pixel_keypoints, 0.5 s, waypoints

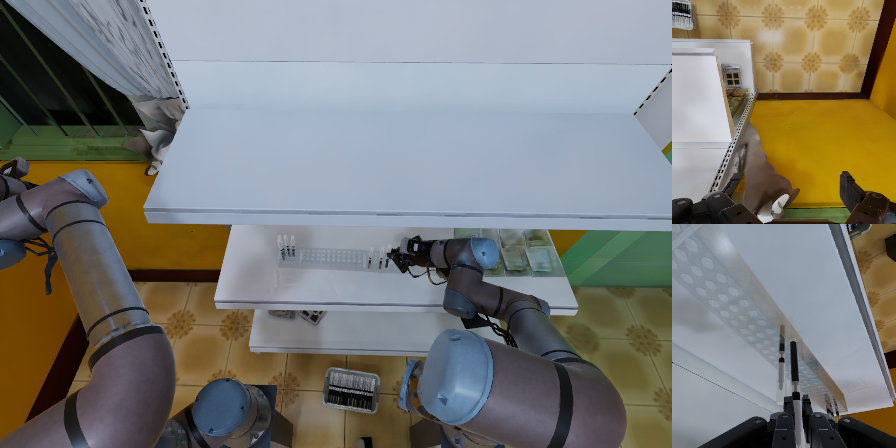R 172 92 1074, -61 7 79, -55 68 -48, 10. L -628 -32 847, 2 11 99, -100 -3 2, 88. Camera 1656, -2 -57 -82

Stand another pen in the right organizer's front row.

R593535520563533516560540521 L200467500
